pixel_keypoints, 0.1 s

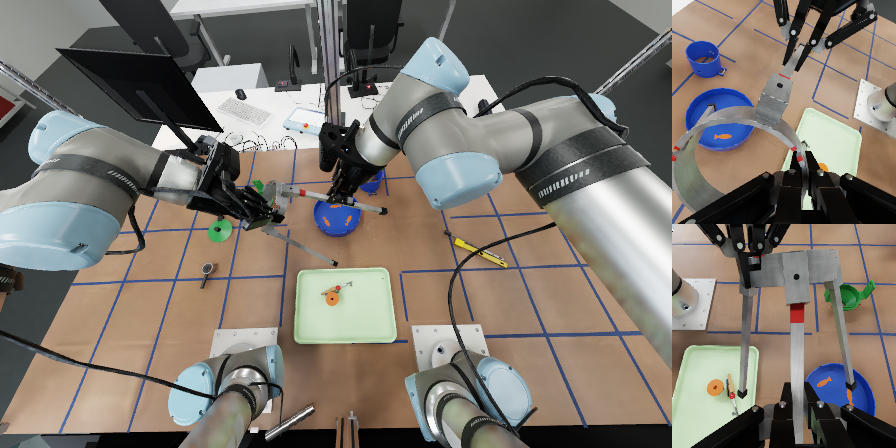R -12 -67 482, -45 39 80, -5 -91 42, 13. L -139 -16 455, 67 28 68, 35 69 -63, 6. Camera 813, -5 -41 -91

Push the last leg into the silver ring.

R518415492495465499494455489 L391461499445493503443486493
